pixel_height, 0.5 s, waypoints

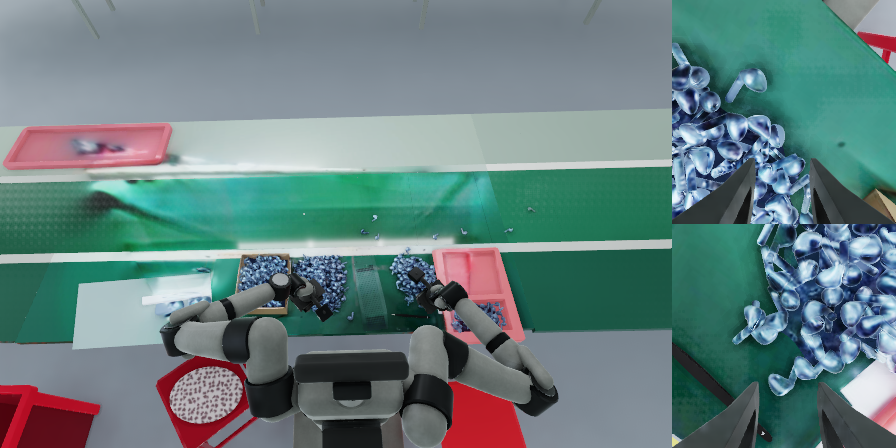R 269 1211 450, -20 95 24, 75 -1 66, 33. L -112 1209 431, 8 99 -9, -77 0 -64, 30. Camera 1260, -2 85 53, 100 2 0

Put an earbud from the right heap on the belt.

R424302045500500501499 L313305046502501500499
